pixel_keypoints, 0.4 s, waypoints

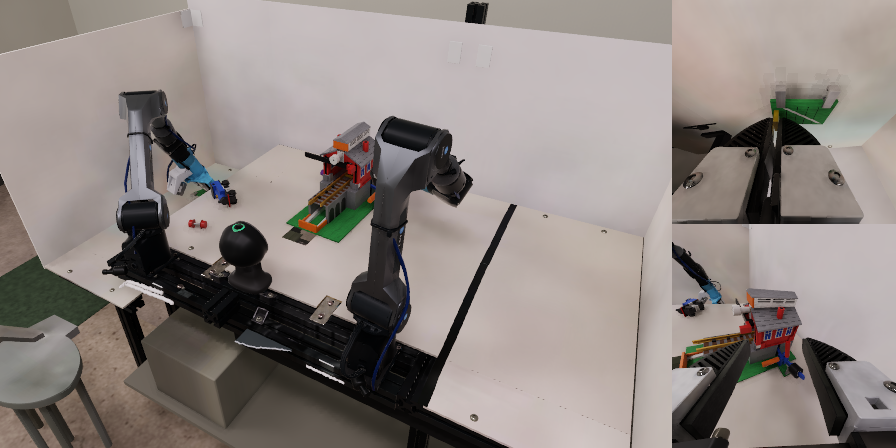R 132 -144 1130, -41 -30 86, 85 -47 24, 70. L -408 -107 1559, 30 55 78, -73 -40 56, 5. Camera 840, 0 -82 -57

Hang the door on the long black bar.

R583426500538424499571397501 L357410493375445492378447495
